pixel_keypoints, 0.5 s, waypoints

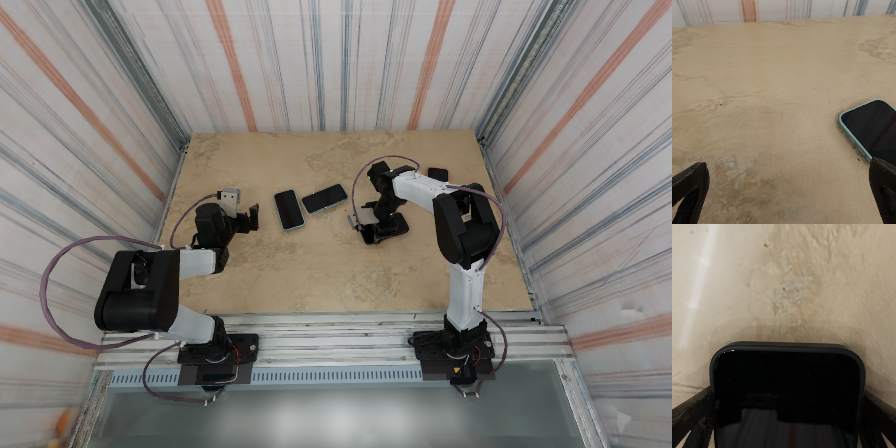R 113 22 947, -23 56 79, -35 -81 47, 75. L -286 -53 910, 11 -58 81, 99 8 -8, 93. Camera 849, 0 -50 -87

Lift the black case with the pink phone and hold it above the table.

R553451432536502443531470436 L390509500
